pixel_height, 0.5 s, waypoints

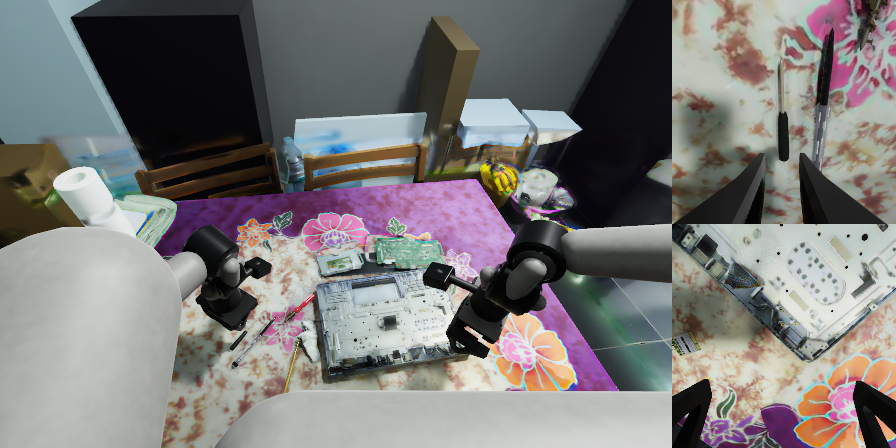R 236 566 283, -8 99 7, 59 0 81, 89. L -205 634 329, 1 100 0, 84 -1 -54, 21. Base. Camera 695, 0 72 69, 100 0 0

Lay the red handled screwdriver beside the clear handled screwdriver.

R467328129 L236323062500499501501 B500500500
